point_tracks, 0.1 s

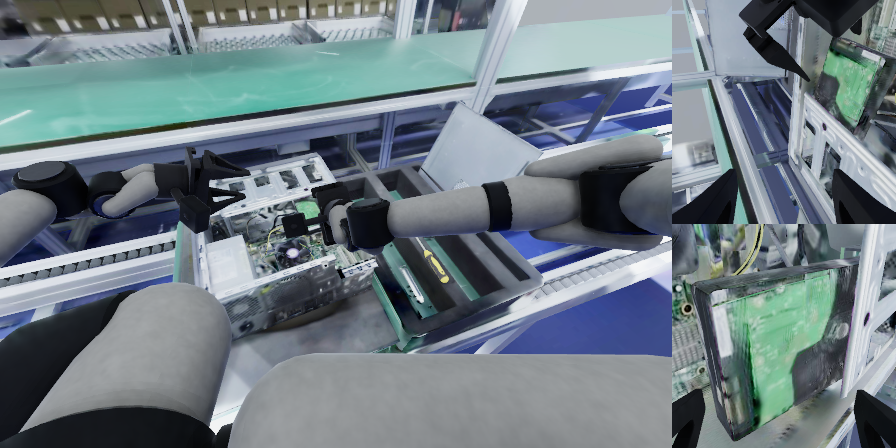R -23 -25 631, -29 -6 96, -24 -96 -13, 77. L -176 -73 508, 81 -4 58, -34 77 54, 48. Base. Camera 693, 0 -69 -72
0: (342.2, 214.3, 0.516)
1: (331.0, 233.3, 0.637)
2: (320.9, 192.6, 0.624)
10: (165.3, 181.4, 0.438)
11: (238.5, 199.5, 0.526)
12: (244.3, 168.3, 0.489)
base: (0.000, 0.000, 0.000)

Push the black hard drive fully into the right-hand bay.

0: (342.0, 219.4, 0.525)
1: (331.2, 237.7, 0.646)
2: (321.1, 197.5, 0.634)
10: (165.4, 181.4, 0.438)
11: (238.6, 199.7, 0.526)
12: (244.4, 168.1, 0.489)
